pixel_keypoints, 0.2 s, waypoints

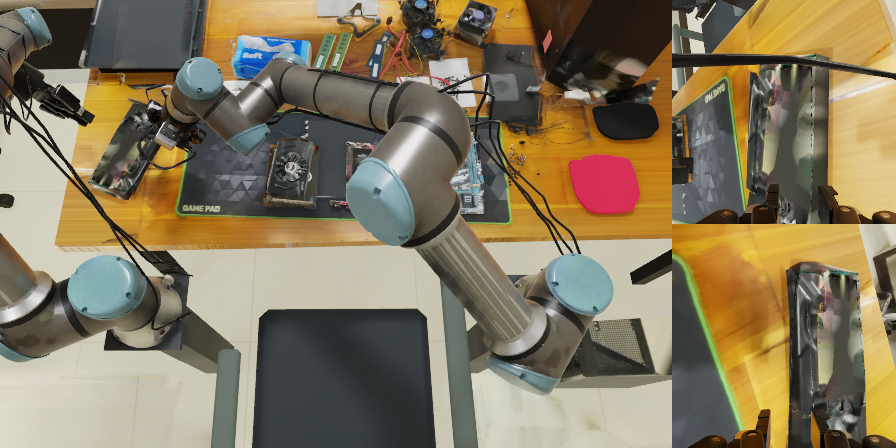R -384 -207 1194, -47 17 87, -81 -49 -34, 33. L -588 -247 1219, 68 47 57, -67 8 74, 32. Camera 1121, -1 -38 -92

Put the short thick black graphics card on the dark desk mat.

R328352500329385500311370503 L200297500248348502255340498
